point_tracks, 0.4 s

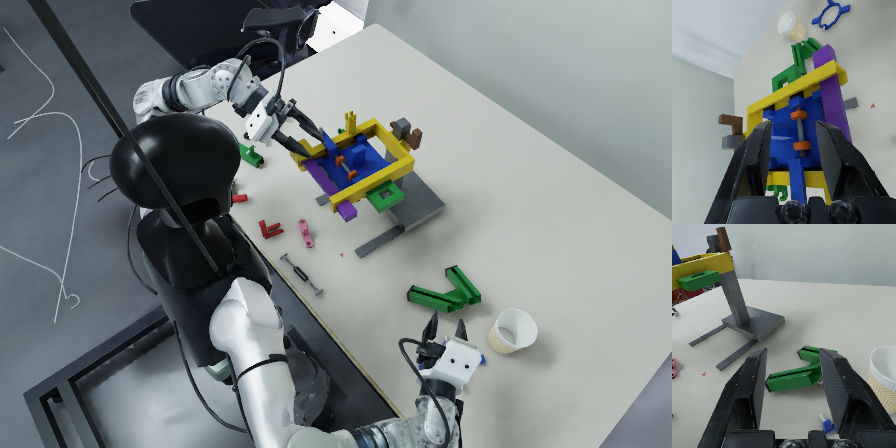R 176 157 664, 29 -73 62, 94 34 -4, 35. L -42 -132 715, 77 58 25, -63 63 45, 31. Camera 824, 0 -52 -85
0: (435.5, 396.2, 0.591)
1: (429.9, 316.0, 0.666)
2: (462.7, 328.1, 0.663)
10: (254.5, 101.1, 0.685)
11: (303.1, 157.5, 0.726)
12: (321.0, 136.0, 0.703)

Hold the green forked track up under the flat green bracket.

0: (446.5, 404.3, 0.638)
1: (448.7, 330.9, 0.715)
2: (465.5, 350.8, 0.732)
10: (254.5, 101.2, 0.685)
11: (302.9, 157.8, 0.726)
12: (321.2, 135.8, 0.703)
